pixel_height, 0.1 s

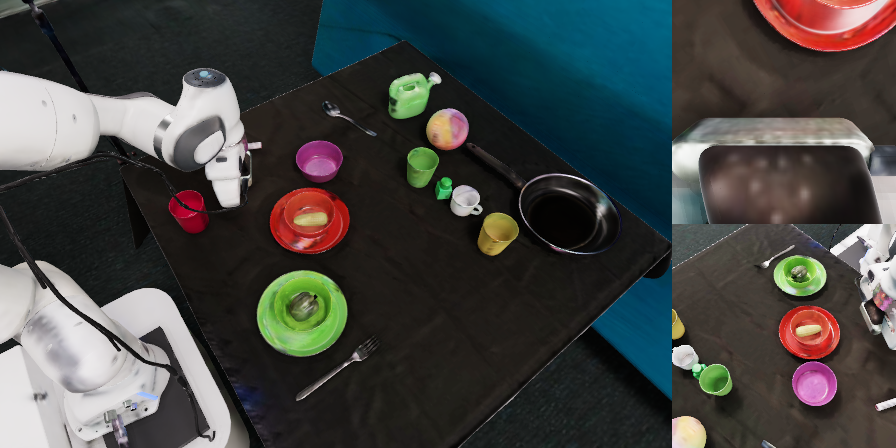R -224 749 587, 0 100 -4, 11 -4 -99, 39. Camera 860, 0 84 54, 100 0 0

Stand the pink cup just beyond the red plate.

R211183120498503499501
